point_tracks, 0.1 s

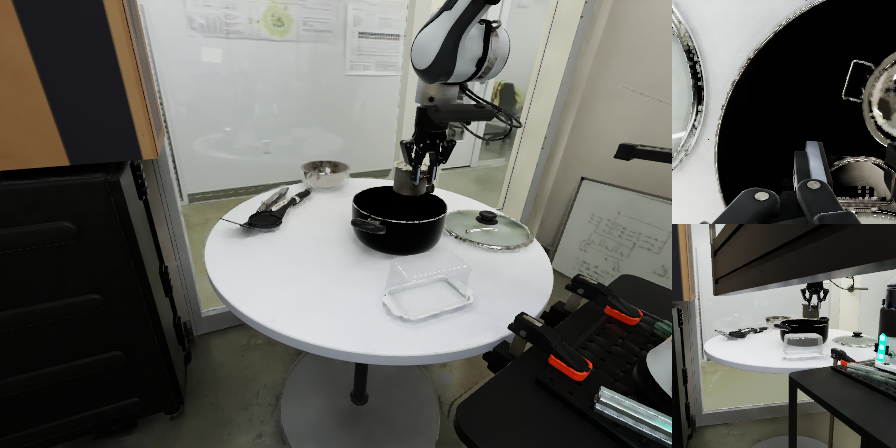R 213 -114 790, -3 90 44, -95 11 -28, 35. Camera 423, 2 -90 -44
0: (431.1, 126.2, 0.737)
1: (433.4, 176.2, 0.798)
2: (413.3, 177.8, 0.782)

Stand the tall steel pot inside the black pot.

0: (426.1, 153.2, 0.769)
1: (423.0, 200.0, 0.824)
2: (415.9, 200.8, 0.819)
